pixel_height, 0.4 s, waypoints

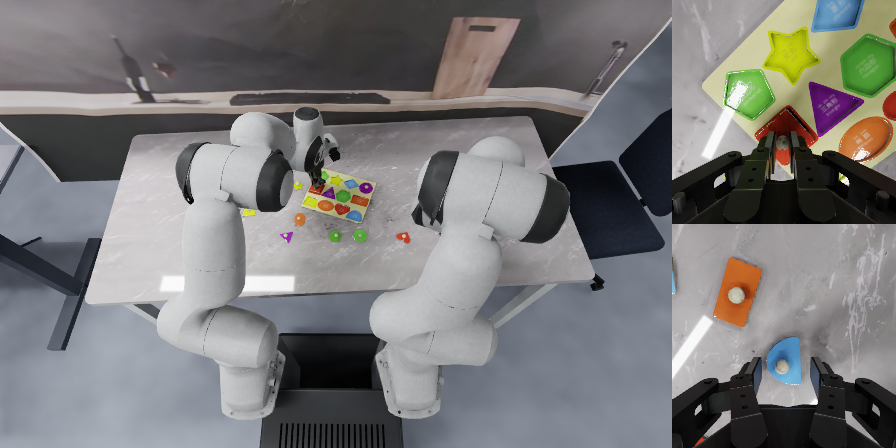R 340 1096 561, 0 100 0, 62 0 -78, 43. L -99 1086 785, 0 100 -1, 48 -1 -87, 12. Camera 1121, -2 87 49, 100 2 0

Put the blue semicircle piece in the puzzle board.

R449239027500500500501 L315183035500500500488
